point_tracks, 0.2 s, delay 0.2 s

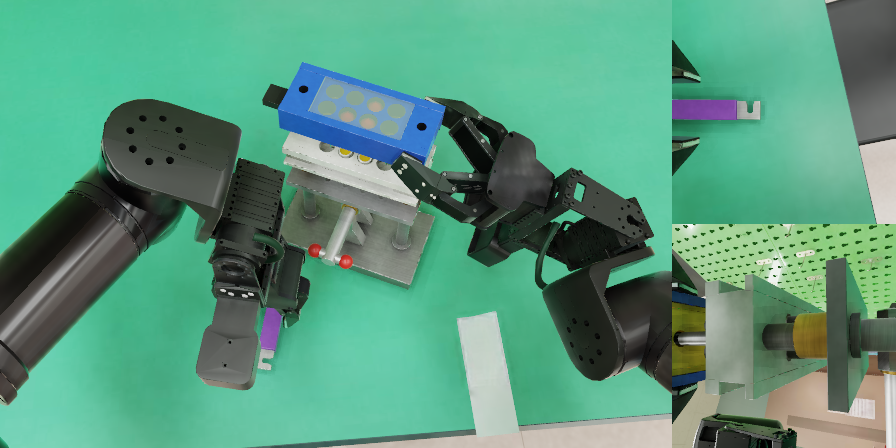R 75 -86 711, -88 -46 -13, -36 82 -45, 62. L -77 95 820, 0 47 88, -99 -14 7, 40. Camera 831, 0 -47 -88
0: (520.0, 192.6, 0.727)
1: (427.4, 102.5, 0.730)
2: (400.6, 167.9, 0.693)
10: (256.8, 264.1, 0.714)
11: (239.9, 305.9, 0.822)
12: (293.6, 313.8, 0.818)

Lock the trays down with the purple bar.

0: (517.1, 200.2, 0.740)
1: (420.1, 126.7, 0.734)
2: (406.6, 159.3, 0.715)
10: (256.7, 264.2, 0.714)
11: (239.8, 305.9, 0.822)
12: (293.6, 313.9, 0.818)
